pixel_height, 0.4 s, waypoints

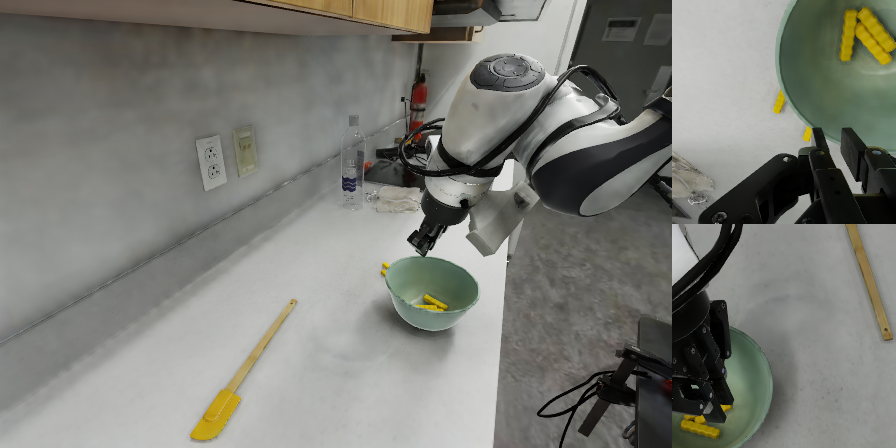R 172 324 528, -2 90 44, -71 29 -64, 17. Camera 456, 0 47 88, 100 -1 0

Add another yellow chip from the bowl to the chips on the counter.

R427279069501497500501
